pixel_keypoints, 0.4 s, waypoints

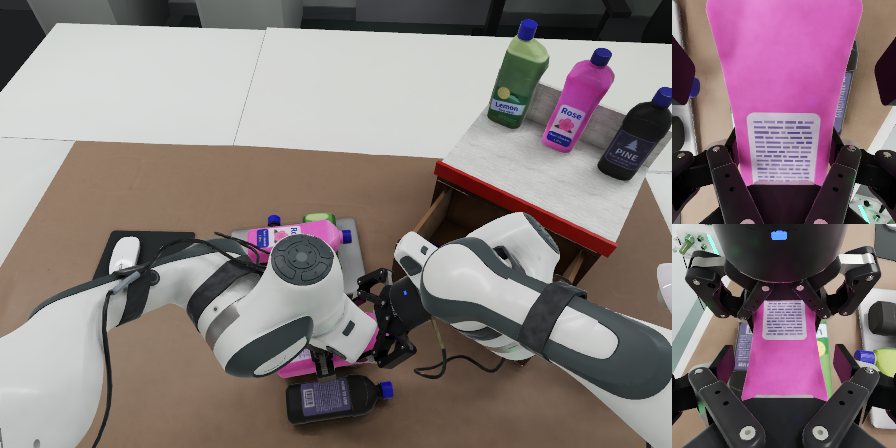R 26 182 768, -69 50 52, -19 -82 54, 88. L -26 218 805, 3 52 85, 20 83 -52, 70. Camera 924, -1 -60 -80

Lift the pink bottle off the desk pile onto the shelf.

R609594465552687457540594467 L474618537484691531478636523
